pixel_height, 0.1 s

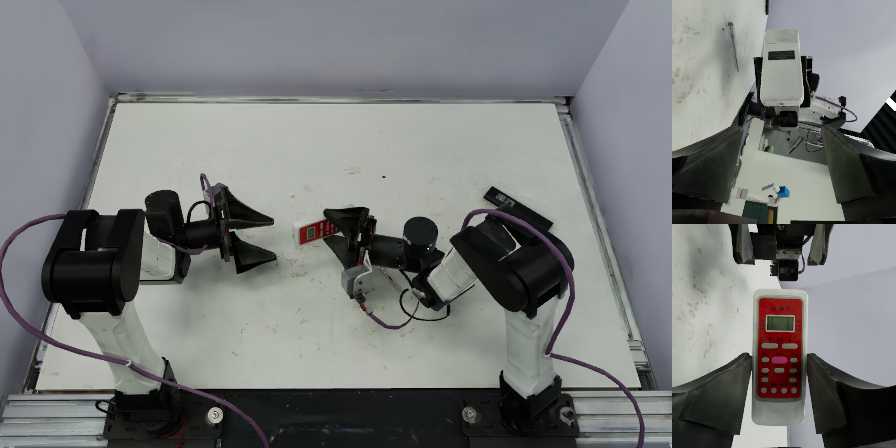R -12 831 488, -97 5 22, 2 -96 29, 54. L -127 819 461, 96 11 26, 3 -96 29, 86. Camera 939, 0 86 51, 100 0 0

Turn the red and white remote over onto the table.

R329228108500500500459 L271237118501500500499
